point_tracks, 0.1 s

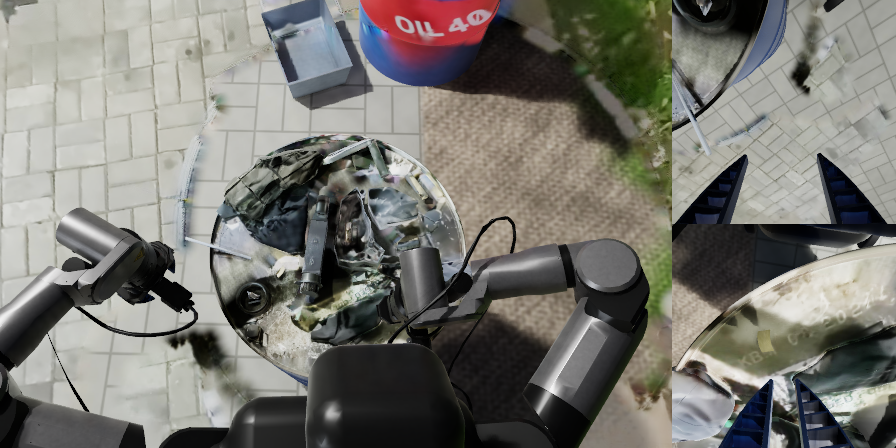R 142 186 1136, 1 32 95, -99 14 -4, 18. L -356 118 1100, 1 33 95, -54 80 -27, 60. Camera 1201, -1 -32 -95
0: (411.2, 303.0, 1.022)
1: (413.1, 312.0, 1.137)
2: (395.0, 314.6, 1.135)
10: (138.7, 267.5, 0.986)
11: (147.0, 298.9, 1.089)
12: (171.9, 266.1, 1.111)

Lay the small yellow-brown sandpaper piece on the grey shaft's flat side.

0: (420.9, 313.3, 1.031)
1: (423.8, 320.1, 1.147)
2: (402.1, 326.0, 1.143)
10: (138.7, 267.6, 0.986)
11: (147.0, 298.9, 1.089)
12: (171.9, 266.1, 1.111)
